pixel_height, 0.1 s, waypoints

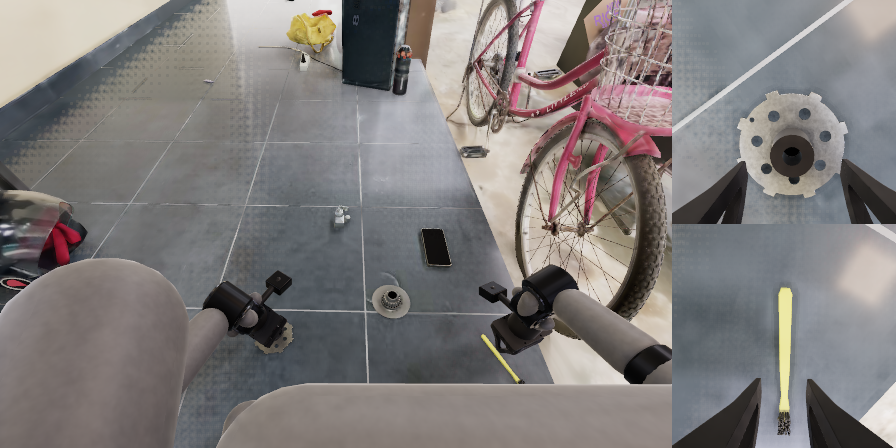R 376 713 322, 0 100 2, 92 -1 39, 28. L -152 714 367, 19 94 27, 82 0 -57, 58. Base. Camera 769, 0 72 70, 100 0 0

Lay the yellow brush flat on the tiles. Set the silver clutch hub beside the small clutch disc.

R505346049500500500500 L271326051500500500501
